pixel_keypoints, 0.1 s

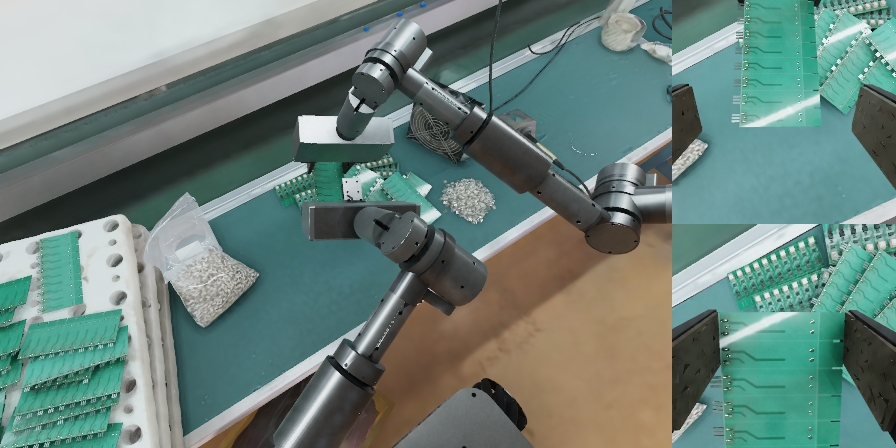R -16 -110 809, -21 21 96, 98 -3 22, 59. L 7 -21 711, -20 -11 97, 98 -3 20, 77. Camera 810, 0 -50 -86

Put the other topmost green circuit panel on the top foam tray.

R506377503474413504512414502 L522492499534479500474481499
